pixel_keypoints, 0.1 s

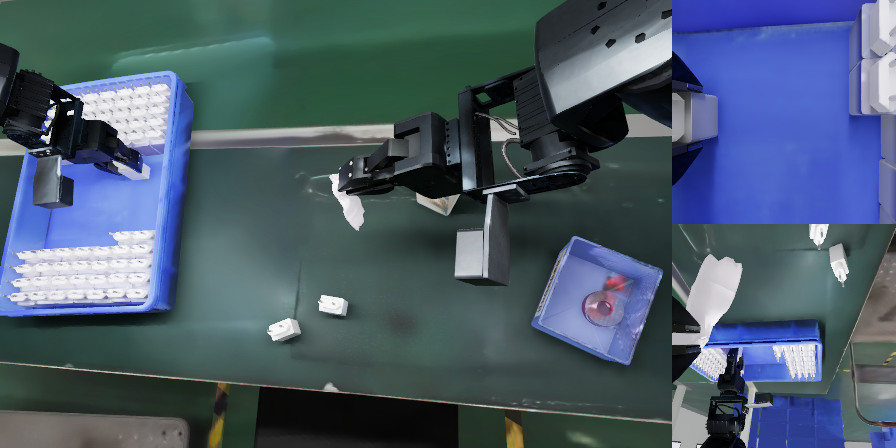R 20 -50 480, -75 14 64, -66 -25 -71, 9. L -393 -111 803, 21 26 94, -98 7 20, 36. Camera 715, -19 -28 -94

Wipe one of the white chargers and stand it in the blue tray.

R616394500523438493512430507 L243373508286416502295415511
